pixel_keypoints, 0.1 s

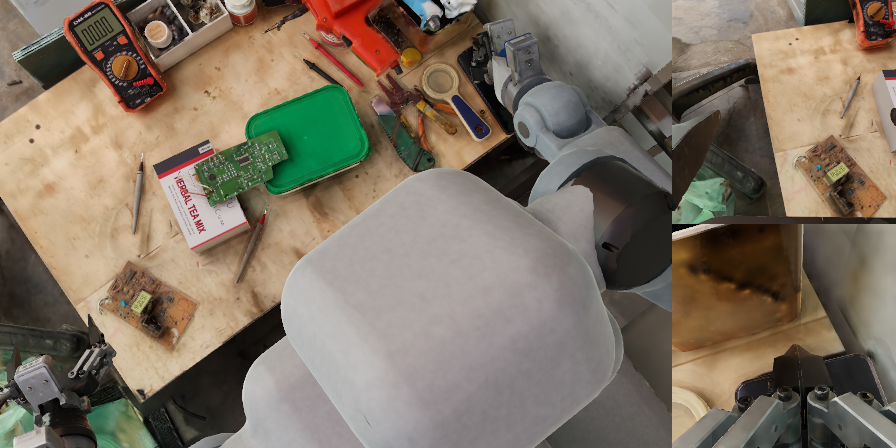R 235 -312 1421, -23 -54 81, 94 -33 5, 0. L -372 140 1100, -32 -66 68, 92 -40 4, 101. Camera 1368, 0 -15 -99

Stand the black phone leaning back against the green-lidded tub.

R664270504631233504642228504
